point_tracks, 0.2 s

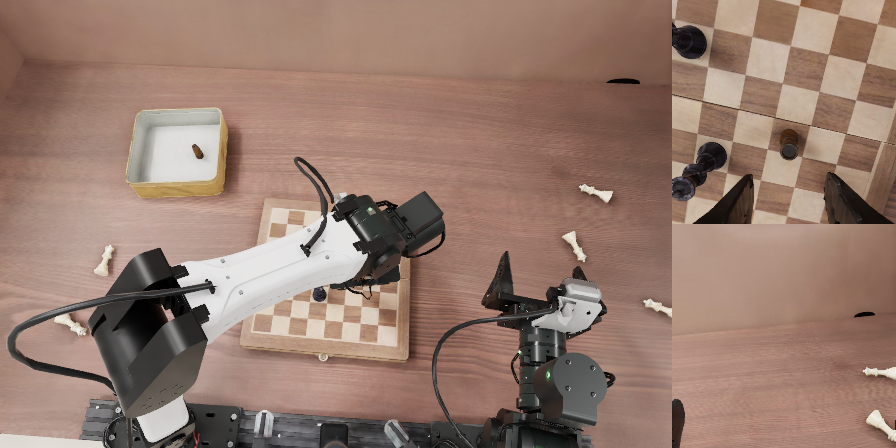R 293 63 656, 19 -87 45, 98 20 -2, 96. L 35 72 742, -4 20 98, 99 -11 7, 36. Camera 809, 0 -43 -90
0: (541.1, 350.8, 0.602)
1: (499.9, 259.5, 0.657)
2: (580.0, 275.9, 0.655)
10: (365.4, 259.7, 0.624)
11: (374.4, 266.5, 0.744)
12: (340.3, 270.4, 0.740)

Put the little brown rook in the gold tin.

0: (541.1, 350.8, 0.602)
1: (500.0, 259.5, 0.657)
2: (580.0, 275.9, 0.655)
10: (364.3, 263.4, 0.643)
11: (373.7, 269.3, 0.762)
12: (340.3, 273.2, 0.759)
